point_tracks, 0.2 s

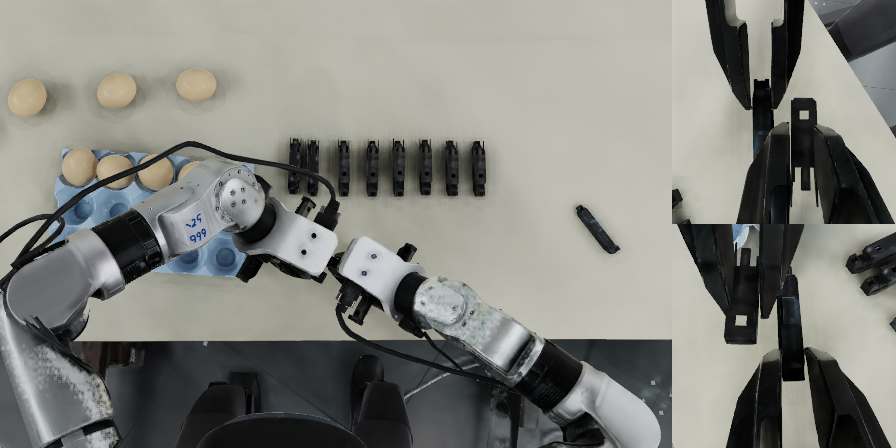R 5 51 824, -70 -26 66, 48 -86 18, 13. L -31 53 799, 50 48 72, -49 84 -23, 13. Camera 864, 6 -17 -98
0: (418.1, 299.2, 0.745)
1: (333.2, 278.3, 0.821)
2: (346.6, 254.1, 0.827)
10: (248.5, 219.1, 0.712)
11: (302.0, 281.5, 0.795)
12: (316.1, 257.2, 0.803)

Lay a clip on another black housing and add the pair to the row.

0: (418.3, 299.2, 0.745)
1: (336.0, 273.4, 0.822)
2: (344.1, 259.0, 0.826)
10: (250.2, 216.8, 0.713)
11: (306.4, 274.3, 0.798)
12: (314.8, 259.6, 0.802)
